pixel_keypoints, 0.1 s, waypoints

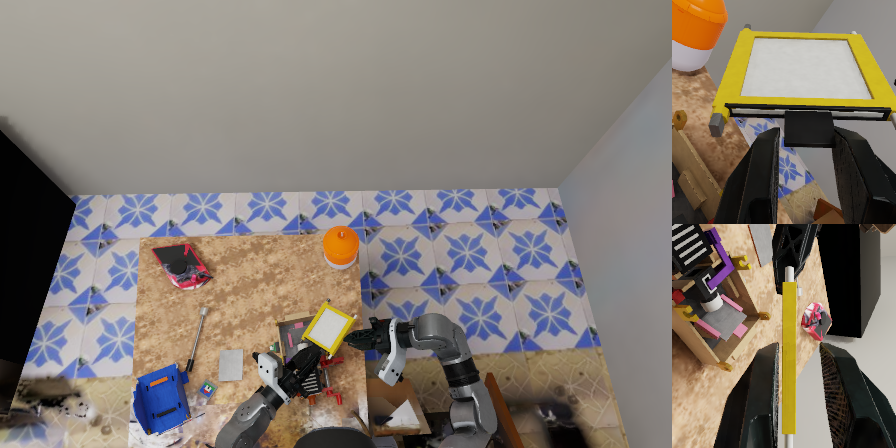R 31 236 924, -87 22 43, -47 -57 -67, 18. L -48 266 958, 66 -61 44, 68 22 -70, 22. Camera 1146, 2 -44 -90

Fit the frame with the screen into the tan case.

R573664500522681502512668498 L418759529469710527464701509
